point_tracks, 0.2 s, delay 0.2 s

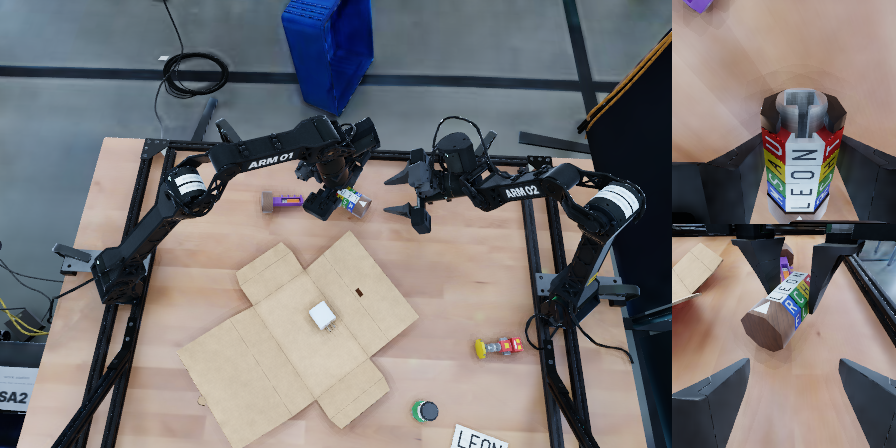R 121 -63 1039, -89 13 45, 6 -92 39, 62. L 18 -66 1052, 19 40 90, 54 -80 24, 44. Camera 992, 1 -38 -92
0: (441.6, 187.4, 0.985)
1: (389.0, 212.6, 1.023)
2: (389.6, 180.2, 1.055)
10: (333.5, 169.0, 0.944)
11: (351.1, 184.5, 1.060)
12: (336.2, 206.4, 1.044)

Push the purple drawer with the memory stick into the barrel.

0: (441.6, 187.5, 0.985)
1: (389.0, 212.8, 1.023)
2: (389.6, 180.3, 1.055)
10: (333.4, 170.6, 0.951)
11: (344.0, 193.0, 1.063)
12: (343.4, 200.7, 1.055)
